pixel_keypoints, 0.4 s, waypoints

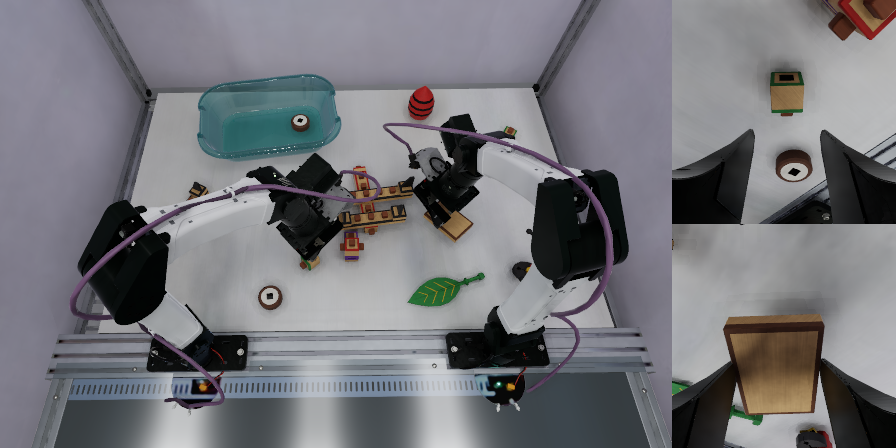R 253 -22 937, -16 34 93, 74 -58 34, 63. L -65 51 870, 24 32 92, 65 64 -40, 53. Camera 872, -1 -48 -88

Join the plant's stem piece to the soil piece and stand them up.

R634446484600490490619464484 L454519524480558525461527519
